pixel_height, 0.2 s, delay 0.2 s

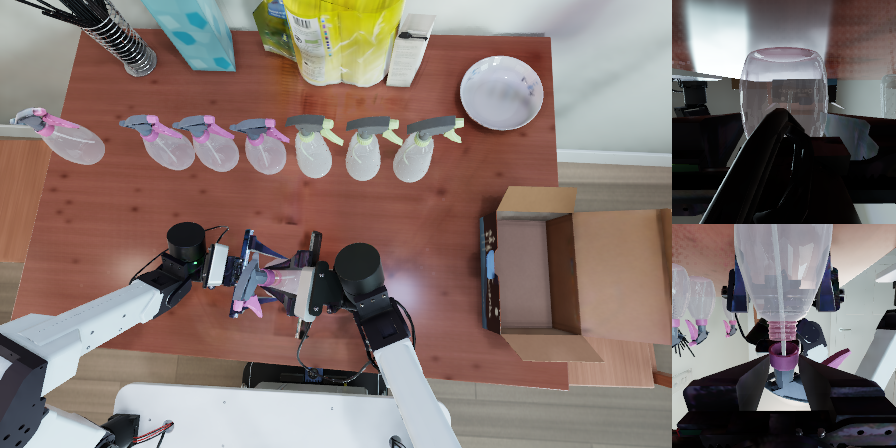R -144 555 13, -95 28 14, -15 0 -99, 29. L -147 652 15, 96 24 -13, 14 -1 99, 76. Camera 713, -6 98 19, 100 6 0

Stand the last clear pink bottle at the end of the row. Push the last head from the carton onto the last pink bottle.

R270278155500501499471 L281278052499497503460
